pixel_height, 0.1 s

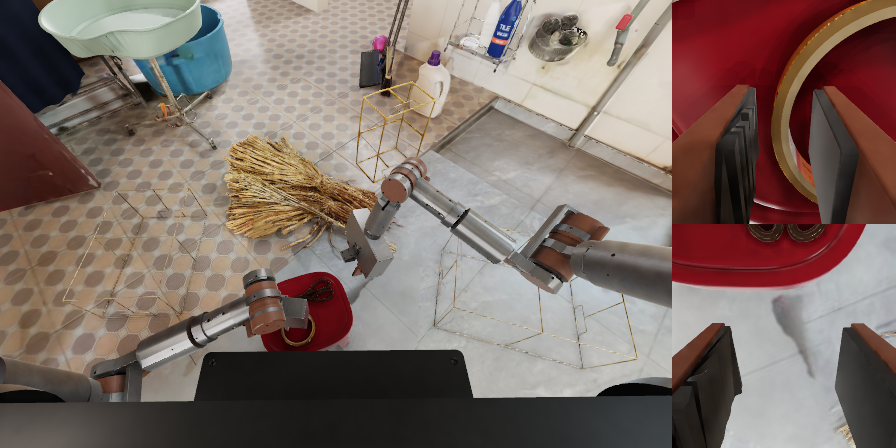R 51 696 340, -23 97 -9, -35 1 94, 36. L -137 772 209, 0 100 0, 100 0 -9, 18. Base. Camera 955, 0 83 56, 100 0 0

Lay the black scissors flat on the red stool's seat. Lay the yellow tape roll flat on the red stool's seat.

R355265259500500500499 L283324183500500500509 B500500500
